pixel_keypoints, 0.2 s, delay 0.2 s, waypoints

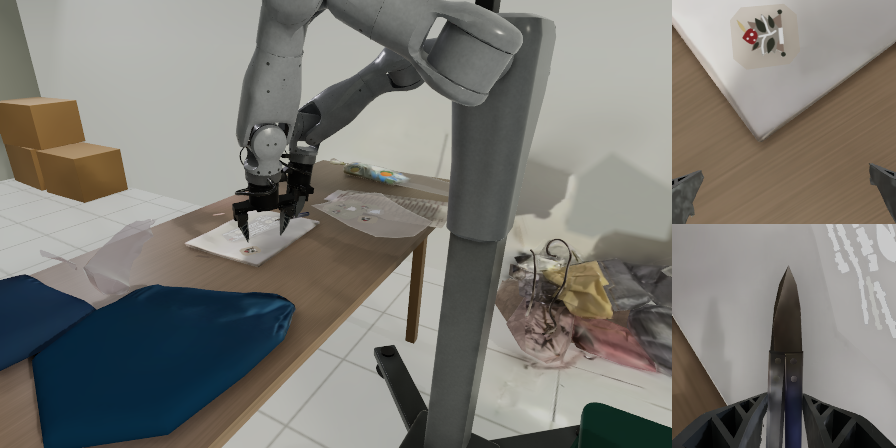R -120 -33 1234, -16 94 30, -52 -34 79, 16. L -168 30 1006, -9 84 53, 88 -19 44, 81. Camera 510, 1 -92 -39

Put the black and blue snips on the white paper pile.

R464435512460494518457492507 L432455489453515491410528488
